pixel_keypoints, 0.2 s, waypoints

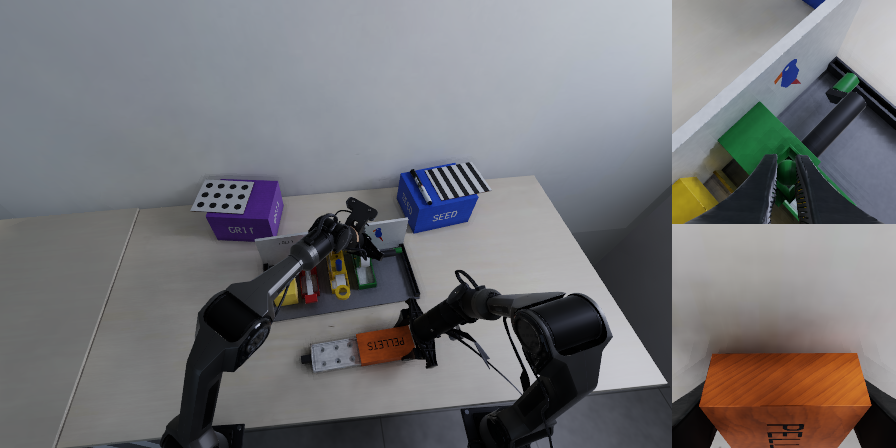R 169 295 852, -47 60 65, 15 78 -61, 72. L 70 49 894, 37 14 92, 80 46 -39, 12. Camera 874, -3 -62 -79

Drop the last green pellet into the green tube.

R599645501564655493570692513 L513523505531532506524526502
